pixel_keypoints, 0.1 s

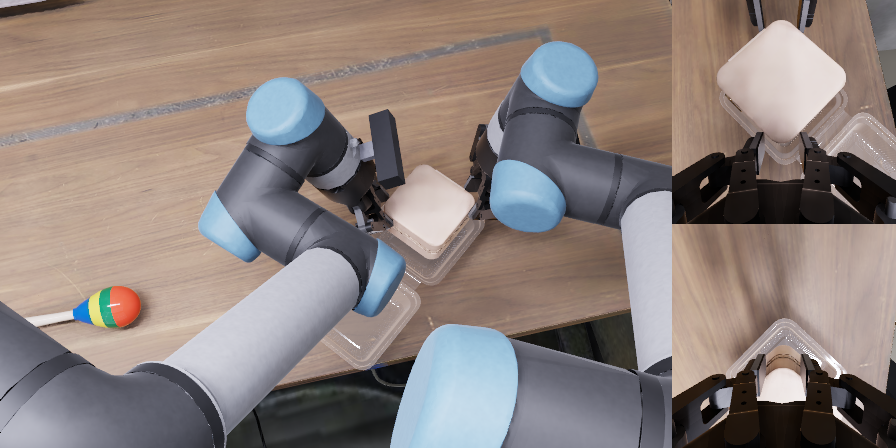R 190 -36 1142, -16 42 89, 9 91 -41, 32. L 59 -22 1141, 41 35 84, 11 90 -42, 32. Camera 1138, 0 -42 -91

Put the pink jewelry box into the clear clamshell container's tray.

R666402504632444503638491504 L509428502548508501543453502
